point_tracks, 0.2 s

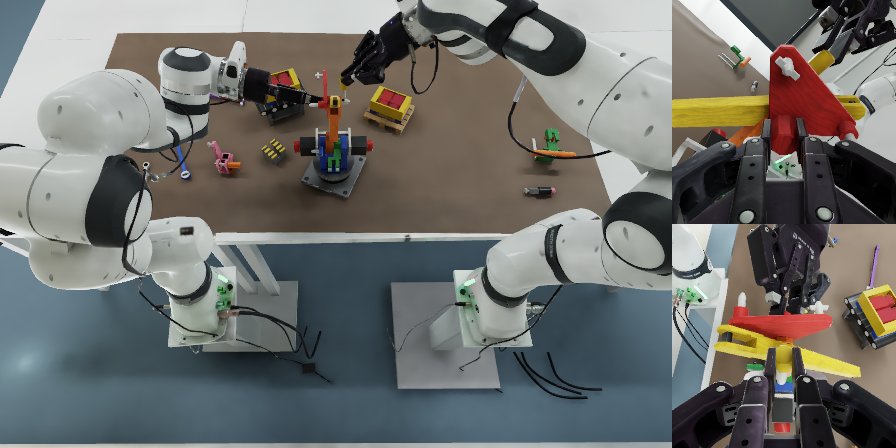R 26 -318 830, -71 33 62, -4 -90 43, 15. L -44 -285 890, 97 22 9, 0 35 -94, 23. Camera 982, -2 -42 -91
0: (392.3, 42.5, 0.755)
1: (348.4, 83.1, 0.822)
2: (347.5, 71.2, 0.837)
10: (266.1, 88.6, 0.880)
11: (316.7, 101.9, 0.870)
12: (317.5, 101.1, 0.910)

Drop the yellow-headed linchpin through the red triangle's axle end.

0: (392.9, 44.5, 0.754)
1: (348.6, 82.1, 0.824)
2: (348.2, 75.3, 0.833)
10: (266.1, 88.5, 0.880)
11: (316.9, 101.7, 0.880)
12: (317.2, 101.2, 0.900)
